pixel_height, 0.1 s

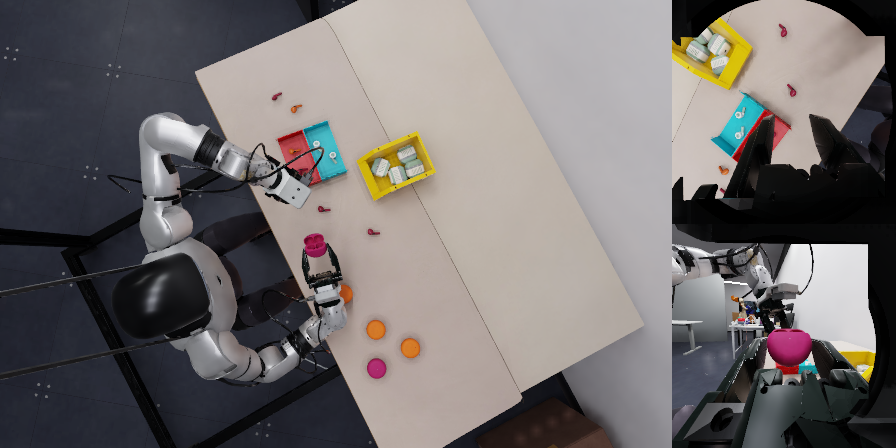R -43 923 18, -24 -26 93, 97 -3 25, 49. L -85 943 152, 47 87 -15, -54 15 -83, 40. Camera 1077, 0 100 8, 100 0 0

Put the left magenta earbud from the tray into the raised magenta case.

R317250154500500500457 L296187115494480494501
